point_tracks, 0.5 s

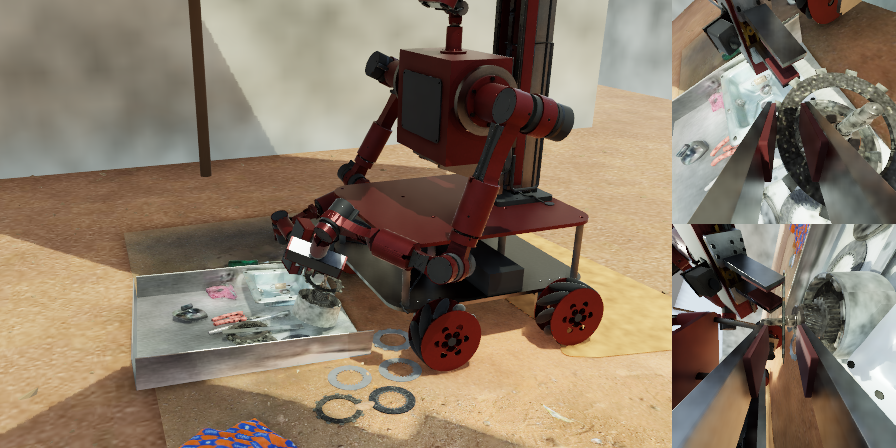R -70 122 2017, 39 50 -77, -34 86 39, 22. L -73 133 1950, -16 39 91, 93 36 1, 18. Camera 952, 0 -94 -34
0: (297.9, 244.3, 2.109)
1: (314.5, 259.6, 2.009)
2: (309.9, 271.6, 2.025)
10: (316.0, 256.2, 1.841)
11: (316.7, 273.3, 1.950)
12: (304.2, 268.5, 1.950)

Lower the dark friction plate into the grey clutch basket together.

0: (281.9, 222.1, 2.145)
1: (297.5, 236.0, 2.045)
2: (293.1, 248.0, 2.061)
10: (313.0, 260.1, 1.854)
11: (310.8, 280.3, 1.956)
12: (304.1, 278.2, 1.956)
